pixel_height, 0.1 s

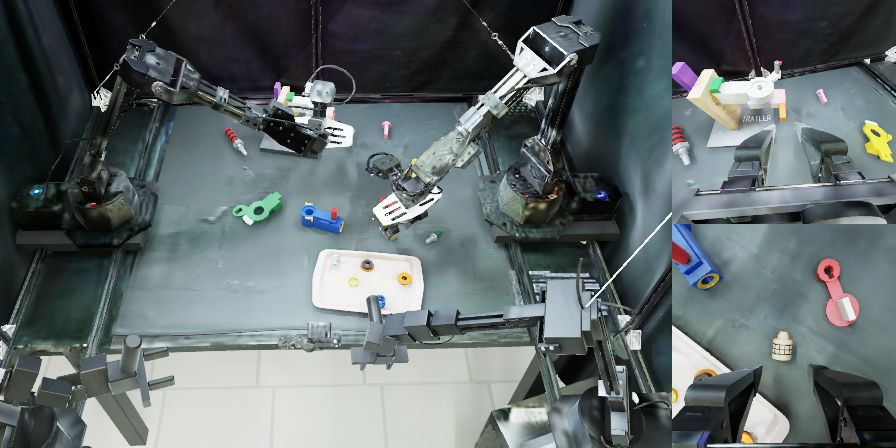R 138 967 815, -16 97 20, 83 2 55, 41. L -19 902 1063, 19 51 84, 98 -1 -22, 29. Camera 1017, 0 76 65, 100 0 0

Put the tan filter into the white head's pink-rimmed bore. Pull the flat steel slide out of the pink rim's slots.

R398229045502499498501 L325126116502499501499
